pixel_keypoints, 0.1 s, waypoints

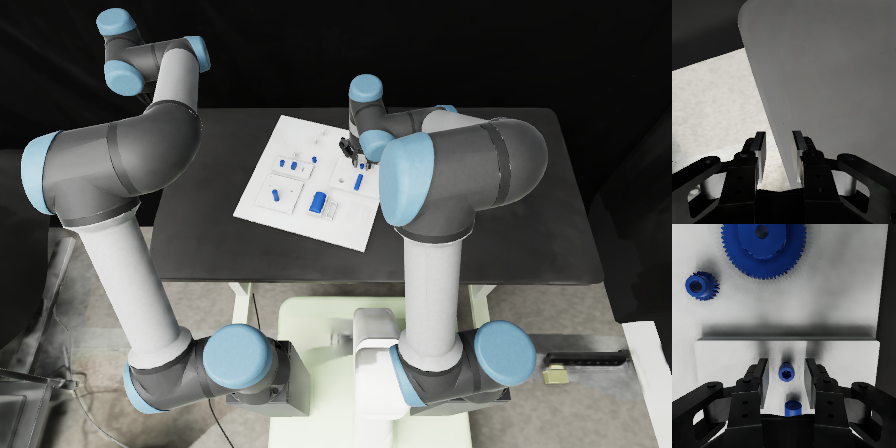R 75 -176 1194, 3 46 89, 95 25 -16, 28. L -490 -321 1183, 2 46 89, 95 26 -15, 21. Camera 1025, -2 -46 -89

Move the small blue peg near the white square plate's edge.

R527369500523408498529410502 L312284500336335500324331500
